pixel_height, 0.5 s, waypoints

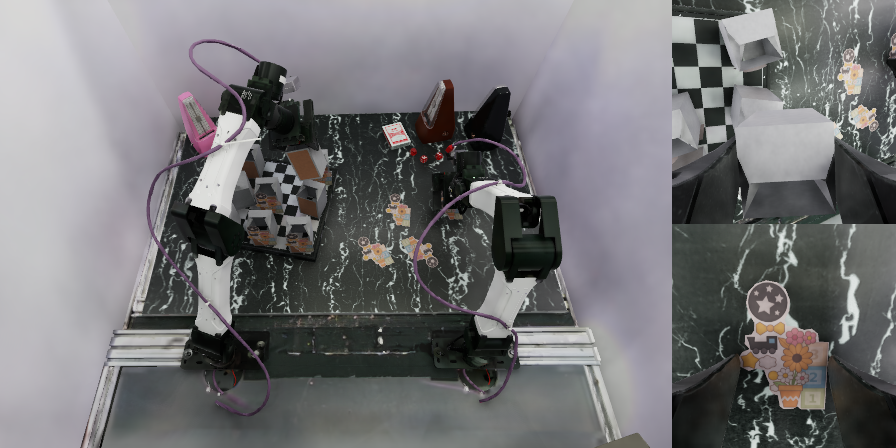R 299 938 582, -2 83 56, 100 0 4, 72. L -103 706 609, 37 82 44, 93 -34 -13, 62. Camera 956, -3 88 48, 100 3 0

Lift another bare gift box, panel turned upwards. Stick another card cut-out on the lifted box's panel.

R448200025503500500497 L327164231473495490496
